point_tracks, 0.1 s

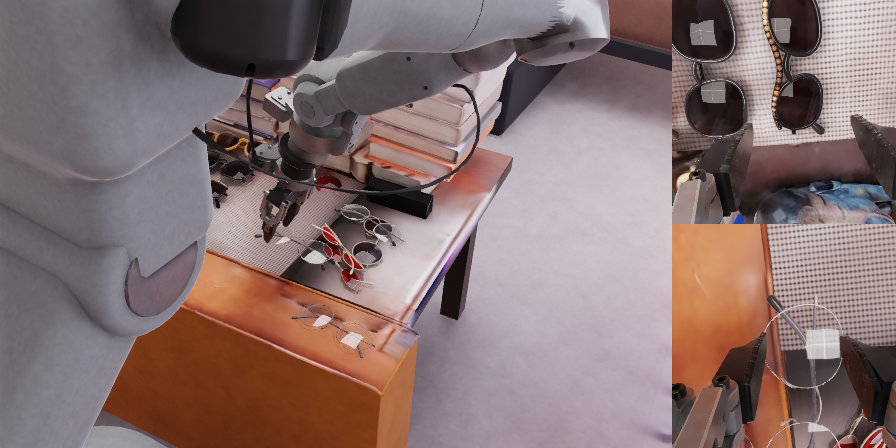R -95 10 1232, -26 64 73, 56 -51 65, 47. L -287 -143 1401, -1 78 63, -49 55 -68, 59. Camera 864, 1 -78 -63
0: (293.2, 179.5, 1.145)
1: (264.1, 241.0, 1.211)
2: (289.8, 219.3, 1.254)
10: (171.0, 87.7, 1.326)
11: (165.2, 156.4, 1.375)
12: (192.4, 135.8, 1.428)

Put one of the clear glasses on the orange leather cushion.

0: (251.2, 194.8, 1.126)
1: (227.4, 256.7, 1.192)
2: (248.7, 237.3, 1.230)
10: (171.0, 87.9, 1.326)
11: (165.2, 156.7, 1.374)
12: (192.5, 135.9, 1.429)
